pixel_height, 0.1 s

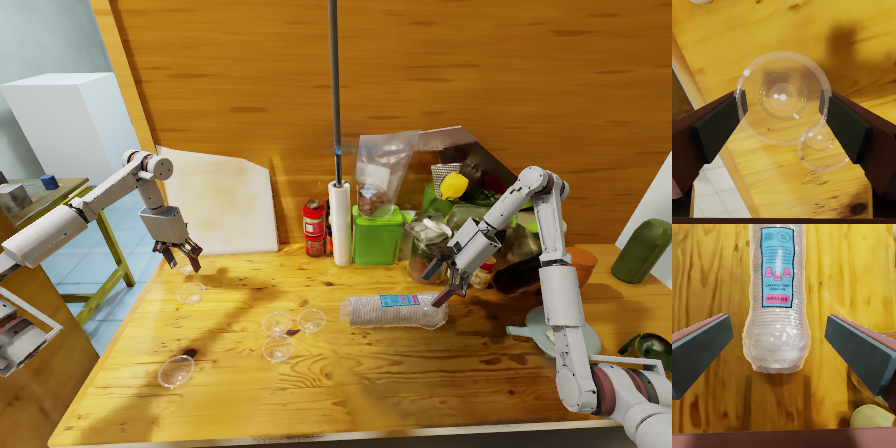R 216 534 528, -46 89 -2, -4 -1 100, 77. L -402 571 654, 3 99 11, 98 0 -22, 63. Base. Camera 623, 0 55 83, 100 0 0

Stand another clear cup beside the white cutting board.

R429292089500500500502 L188277017499500500499 B500500500
